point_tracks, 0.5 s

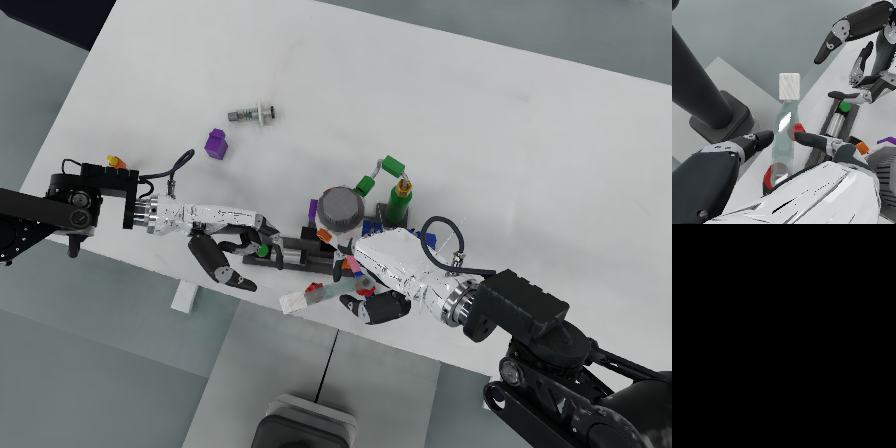R 4 80 570, -63 41 66, -34 -91 24, 17, tips -1 107 196, -2 158 204, -11 117 143, -31 122 144, -48 129 144. L -94 67 617, 66 74 -14, 70 -54 47, 38, tips 26 98 198, 28 165 207, 31 119 145, 50 121 142, 66 128 140. Camera 760, -2 -27 -96
0: (410.8, 252.8, 0.491)
1: (344.2, 303.0, 0.566)
2: (334.0, 274.7, 0.575)
3: (-0.001, 0.107, 0.196)
4: (-0.002, 0.158, 0.204)
5: (-0.011, 0.117, 0.143)
6: (-0.031, 0.122, 0.144)
7: (-0.048, 0.129, 0.144)
10: (209.7, 208.7, 0.633)
11: (282.1, 261.7, 0.631)
12: (248.6, 287.5, 0.604)
13: (0.026, 0.098, 0.198)
14: (0.028, 0.165, 0.207)
15: (0.031, 0.119, 0.145)
16: (0.050, 0.121, 0.142)
17: (0.066, 0.128, 0.140)

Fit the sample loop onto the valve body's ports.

0: (436.4, 262.7, 0.525)
1: (346.0, 290.6, 0.576)
2: (348.2, 277.7, 0.590)
10: (182.8, 182.4, 0.541)
11: (265.1, 242.0, 0.585)
12: (230.7, 267.0, 0.590)
16: (0.049, 0.121, 0.142)
